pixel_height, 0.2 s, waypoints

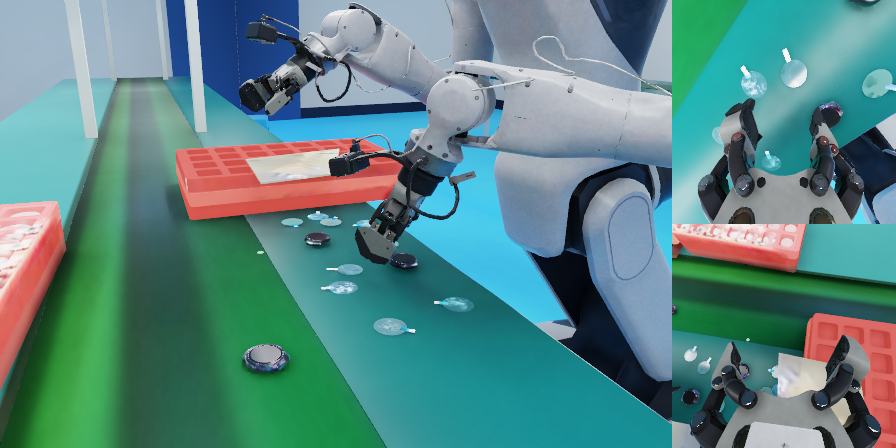R -157 135 1024, -73 56 -39, -48 -2 88, 121. L 68 309 769, -42 90 14, 41 5 91, 67. Camera 366, 0 33 94, 100 0 0

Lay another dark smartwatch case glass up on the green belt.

L389241055500502500501
